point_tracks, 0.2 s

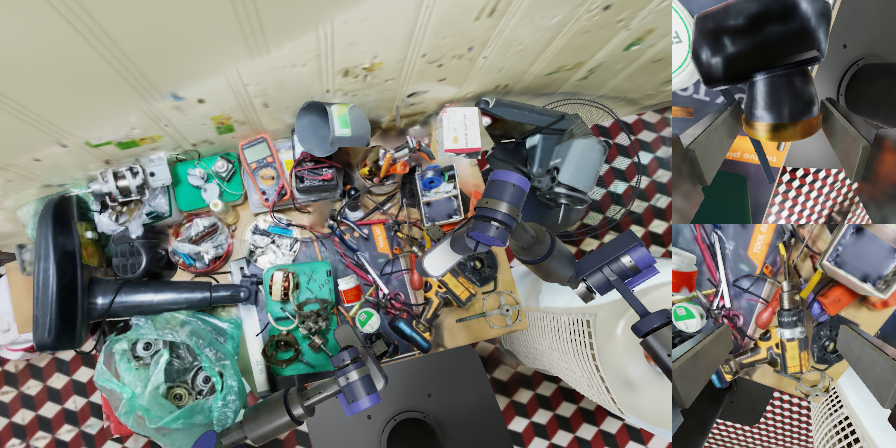R 224 61 925, -1 15 99, 78 -61 10, 73. L 85 337 1057, 22 30 93, 52 77 -37, 53. Camera 1141, 0 -15 -99
0: (452.5, 246.5, 0.806)
1: (421.0, 264.8, 0.920)
2: (453.0, 238.9, 0.930)
10: (362.1, 357.5, 0.945)
11: (377.8, 370.4, 1.043)
12: (361.9, 344.9, 1.070)

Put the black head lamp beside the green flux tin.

0: (452.1, 247.2, 0.808)
1: (420.9, 265.5, 0.922)
2: (452.7, 239.7, 0.931)
10: (361.7, 358.1, 0.947)
11: (379.2, 372.9, 1.043)
12: (360.5, 342.8, 1.075)
